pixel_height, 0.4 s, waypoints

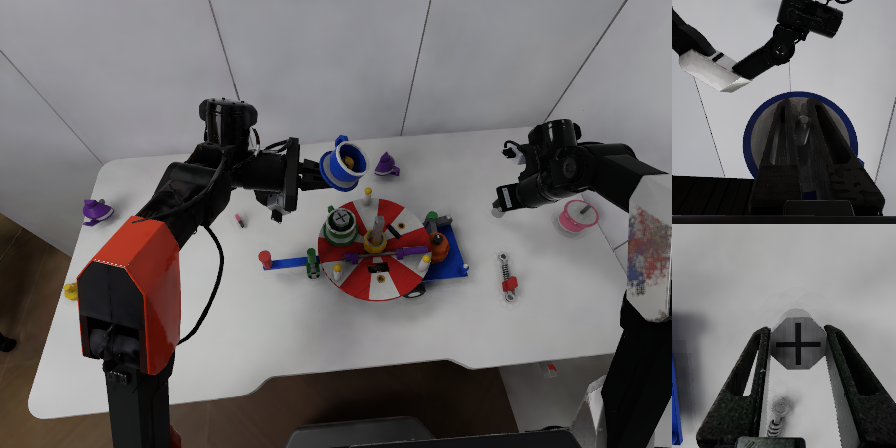R 361 613 413, -8 93 37, 98 0 20, 29. L -2 427 338, 99 16 1, 0 -6 100, 8. Camera 688, 0 86 51, 100 0 0

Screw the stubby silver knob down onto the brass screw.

R495225147516454510486 L347257251490529500492
